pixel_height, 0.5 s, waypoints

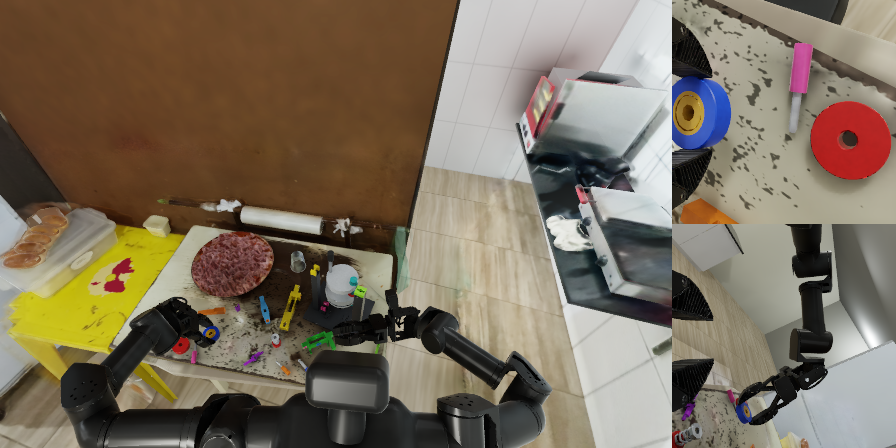R 21 975 430, -98 1 -17, -15 45 88, 32. L -445 1147 505, 32 94 12, -36 1 93, 60. Camera 1207, 1 73 68, 100 -2 0

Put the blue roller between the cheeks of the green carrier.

R338335232500500500501 L246308113527516506459
